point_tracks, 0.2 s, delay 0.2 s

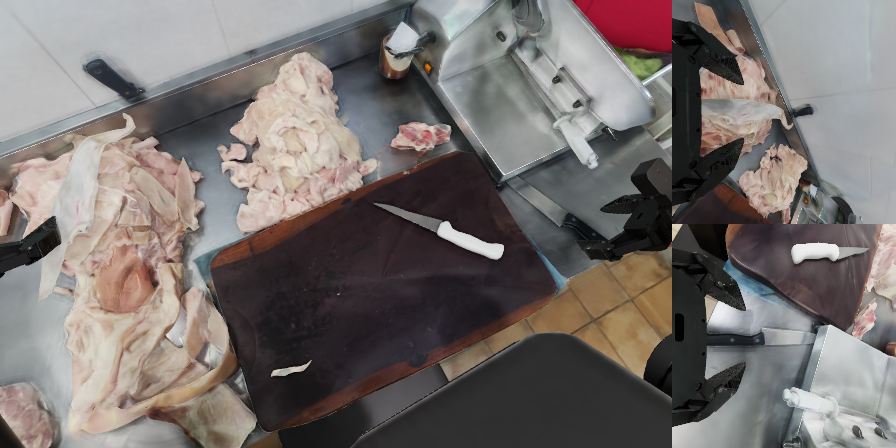R 516 7 835, -31 4 95, 69 -68 25, 95. L -483 -23 640, 9 -54 84, 99 13 -3, 95. Camera 807, 0 -35 -94
0: (641.6, 225.3, 0.721)
1: (567.4, 246.5, 0.821)
2: (596.4, 209.2, 0.850)
10: (-29.2, 254.6, 0.540)
11: (69.8, 214.1, 0.638)
12: (0.5, 205.2, 0.642)

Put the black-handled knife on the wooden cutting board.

0: (641.2, 226.1, 0.727)
1: (572.7, 240.3, 0.831)
2: (591.7, 216.4, 0.850)
10: (-29.2, 254.5, 0.539)
11: (69.8, 213.9, 0.638)
12: (0.5, 205.1, 0.642)
